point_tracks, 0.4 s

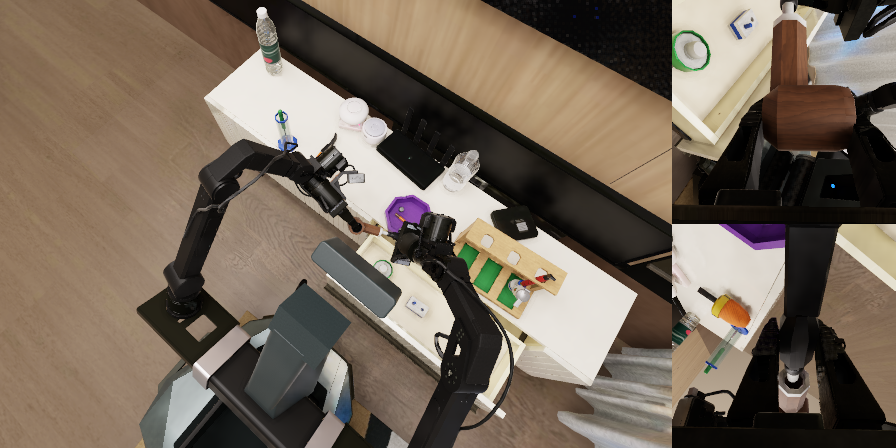R 168 35 899, -21 -25 94, -29 94 18, 20. L 52 6 878, 68 71 19, 6 21 -98, 50. Camera 1140, 0 -33 -94
0: (419.5, 252.1, 0.786)
1: (401.8, 230.3, 0.895)
2: (396.9, 244.2, 0.903)
10: (324.4, 192.8, 0.854)
11: (357.7, 229.4, 0.844)
12: (354.4, 223.7, 0.912)

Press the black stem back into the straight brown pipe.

0: (415.1, 250.9, 0.784)
1: (396.5, 232.6, 0.896)
2: (394.0, 239.6, 0.899)
10: (324.4, 192.8, 0.854)
11: (356.6, 227.6, 0.864)
12: (355.3, 225.3, 0.891)
